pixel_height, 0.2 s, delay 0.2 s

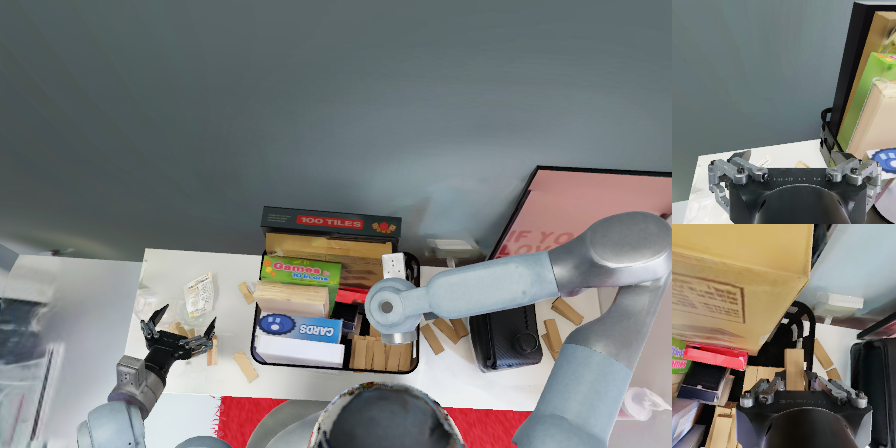R 151 1117 276, 19 94 28, 98 -21 4, 24. L -298 1064 236, 22 56 80, 97 -1 -26, 104. Camera 1284, 0 93 37, 100 0 0

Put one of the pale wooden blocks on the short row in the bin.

R394309123499515500488
